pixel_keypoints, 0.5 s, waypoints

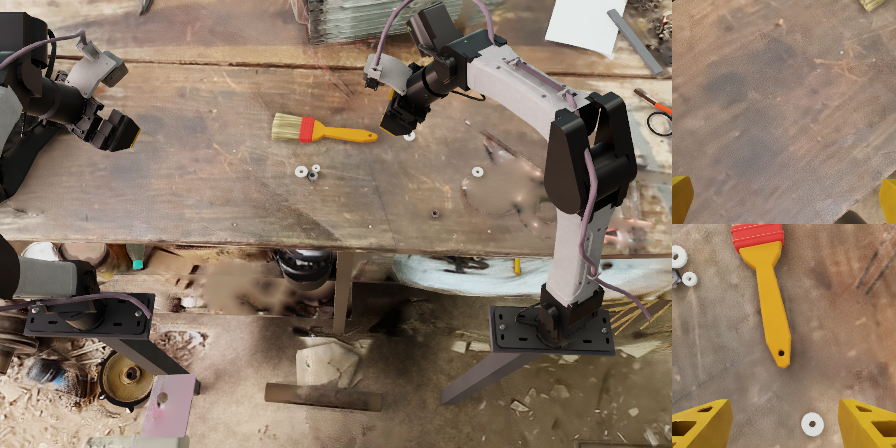R 99 -209 1073, -48 19 85, 30 -88 37, 53. L -369 -174 965, 36 4 93, 79 53 -33, 93. Camera 1011, 2 -40 -92

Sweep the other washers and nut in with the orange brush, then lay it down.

R562286535522353527525307525 L164301440257341454201293445
